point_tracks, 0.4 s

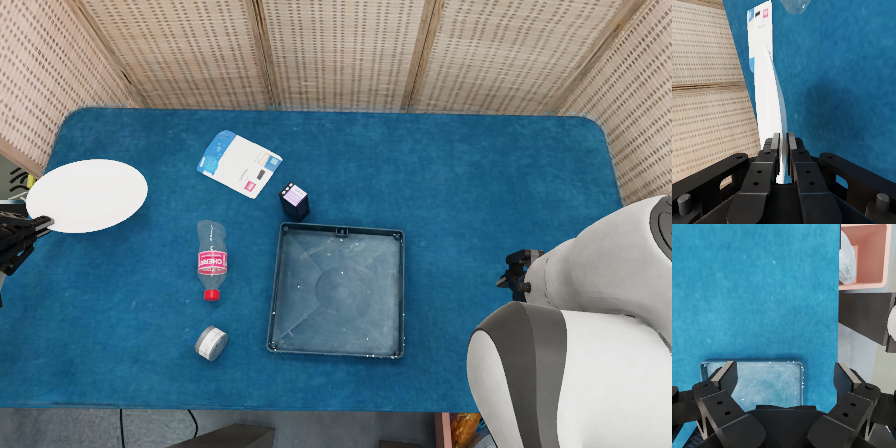R 237 129 567, 0 37 93, -8 93 -37, 85. L -528 4 732, 34 -42 84, -30 80 52, 6. Camera 875, 0 -37 -93
0: (549.3, 300.4, 0.455)
1: (504.5, 280.1, 0.586)
2: (509.9, 356.7, 0.548)
10: (-32.5, 259.2, 0.632)
11: (41.8, 232.0, 0.739)
12: (40.7, 220.4, 0.726)

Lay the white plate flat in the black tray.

10: (-15.6, 251.3, 0.602)
11: (67.2, 232.1, 0.707)
12: (68.3, 223.4, 0.697)
